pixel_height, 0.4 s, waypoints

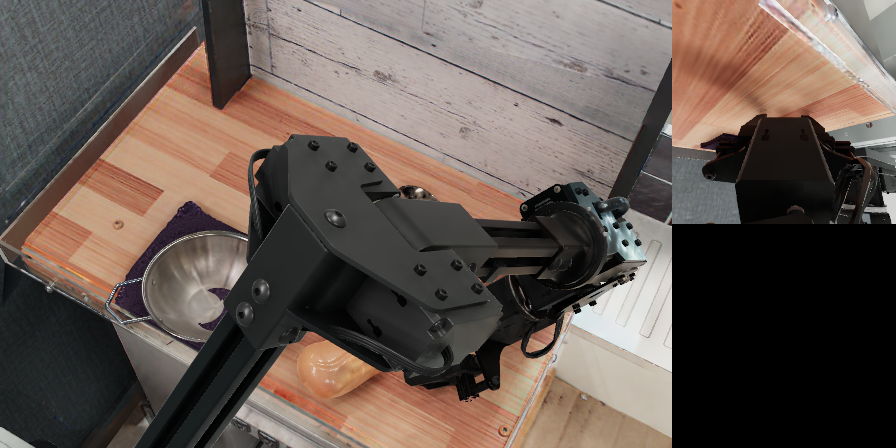R 60 601 265, -69 72 -10, 17 3 -98, 33. Camera 621, 0 85 52, 100 0 0

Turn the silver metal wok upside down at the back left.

R384285076493497508508
